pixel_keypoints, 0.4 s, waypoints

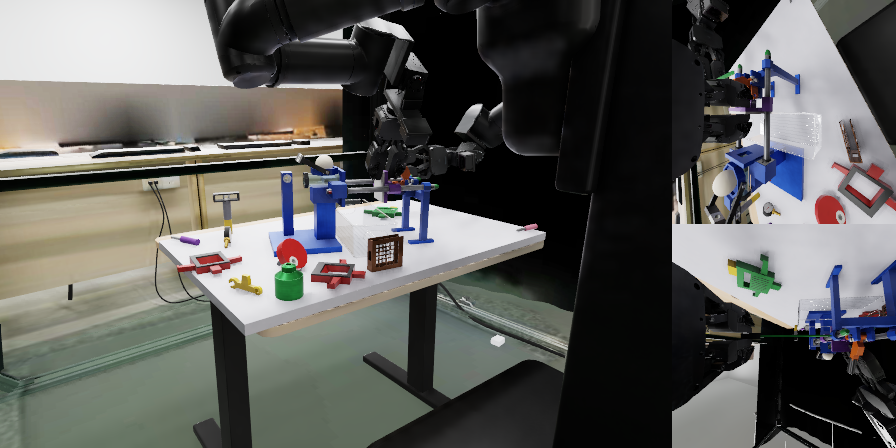R 160 -163 1256, -96 19 -18, -13 -95 -29, 12. L 108 -113 992, -10 71 70, -98 7 -21, 13. Camera 313, 0 -96 -26

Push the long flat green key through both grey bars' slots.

R594417501557424497556414500 L558359500543427501551426498
